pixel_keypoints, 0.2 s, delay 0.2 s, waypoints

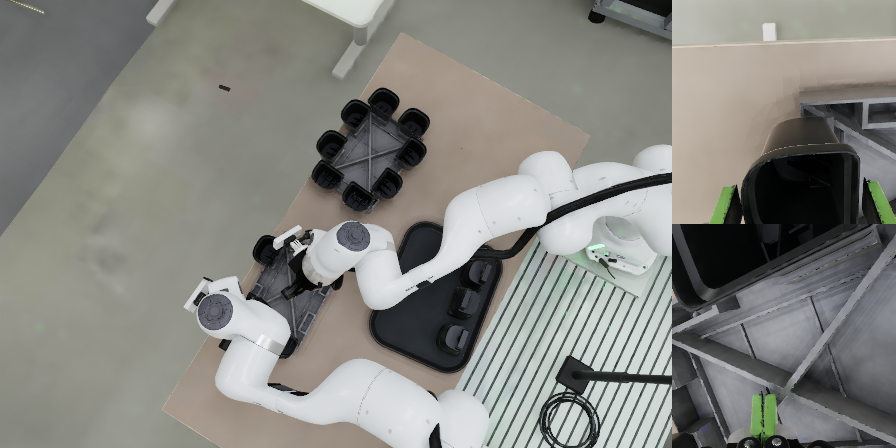R -111 175 1482, -43 45 78, 68 -41 61, 1. L -216 243 1430, 2 23 97, 48 -86 20, 77. Camera 1528, 0 -23 -97

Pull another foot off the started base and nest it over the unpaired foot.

R476579510456608510459605507 L402645500420626499402675501
